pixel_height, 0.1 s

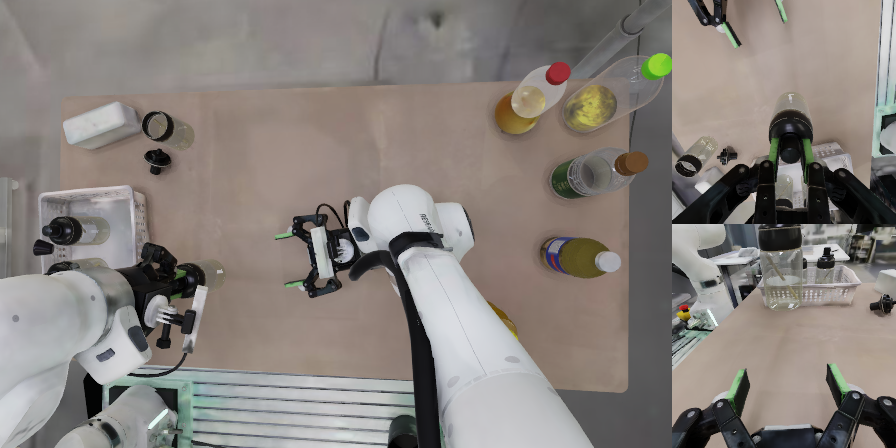R -208 773 -60, -95 24 -20, -21 0 98, 82. L -342 622 -86, 0 100 1, -23 1 -97, 22. Camera 852, -14 99 1, 99 14 0

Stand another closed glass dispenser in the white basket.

R282261080500500500499 L152288237499489500478
